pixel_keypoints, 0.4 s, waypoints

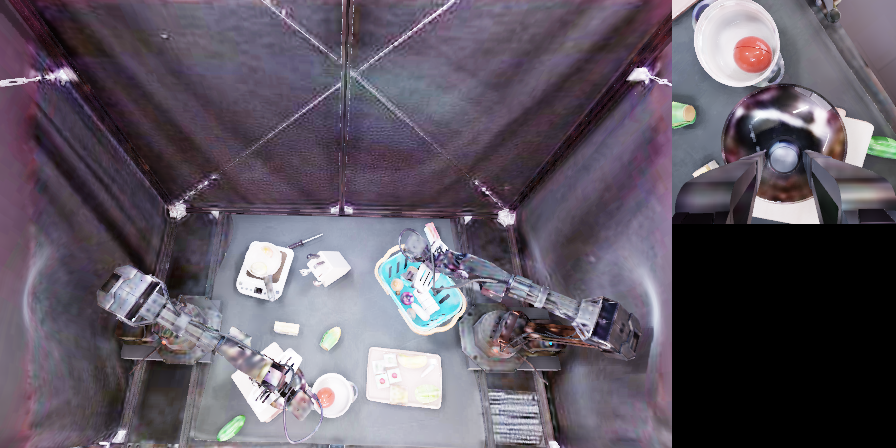R 205 125 1116, -49 10 87, -52 77 -38, 45. L -136 409 995, 9 51 85, -63 70 -35, 28. Camera 1256, 0 -44 -90

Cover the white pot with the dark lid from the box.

R601565500577549501565581499 L481739494486755499490744490
